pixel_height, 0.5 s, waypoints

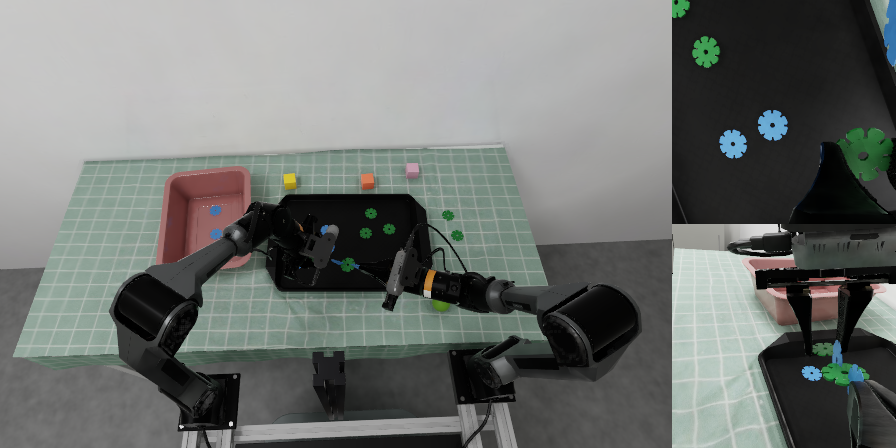R 56 771 327, -88 31 36, 33 -15 93, 1. L -62 820 379, 31 95 10, -34 21 -92, 32. Camera 932, -1 87 49, 100 1 0

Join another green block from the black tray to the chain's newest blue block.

R365269143501503502499 L314256116498498499494
